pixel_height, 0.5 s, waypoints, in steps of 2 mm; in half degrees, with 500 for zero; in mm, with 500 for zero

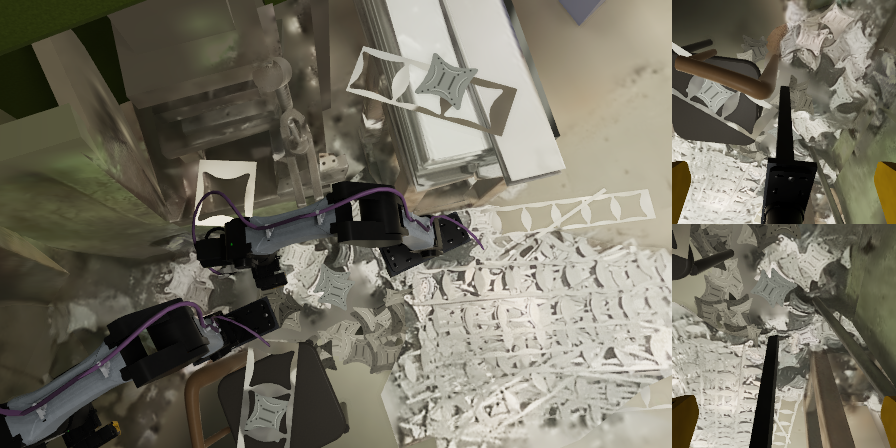R -149 1015 137, 7 100 2, -27 0 96, 91. L -448 889 -155, 1 100 1, -52 0 86, 93. Camera 1759, 0 98 21, 100 0 0

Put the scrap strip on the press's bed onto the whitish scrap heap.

R247236403496517518501 L099401435
